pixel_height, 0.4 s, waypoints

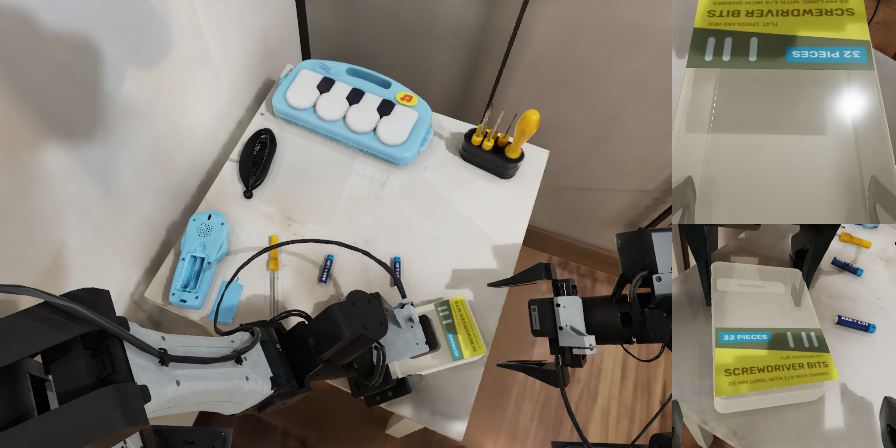R 206 644 159, -87 49 8, -7 -27 96, 98. L 79 689 141, 69 69 21, 27 2 -96, 83. Camera 709, -1 90 43, 100 2 0

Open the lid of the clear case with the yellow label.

R505325068499500501500 L405349020498503499515
